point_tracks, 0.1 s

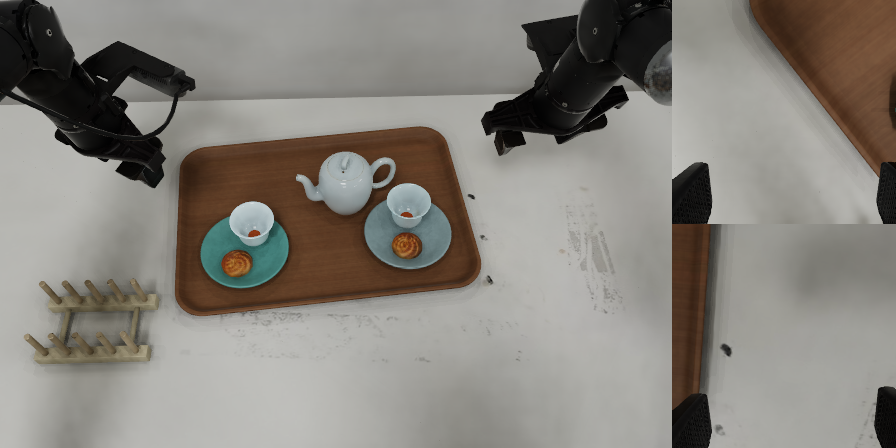R 239 -106 729, -6 32 95, 97 -20 13, 72. L -247 -74 713, 13 40 91, 85 43 -31, 72. Camera 672, -2 -56 -83
0: (574.3, 84.6, 0.615)
1: (496.5, 144.4, 0.723)
2: (566.2, 130.5, 0.734)
10: (77.1, 104.4, 0.604)
11: (158.9, 178.1, 0.699)
12: (101.8, 147.6, 0.728)

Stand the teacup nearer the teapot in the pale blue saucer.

done
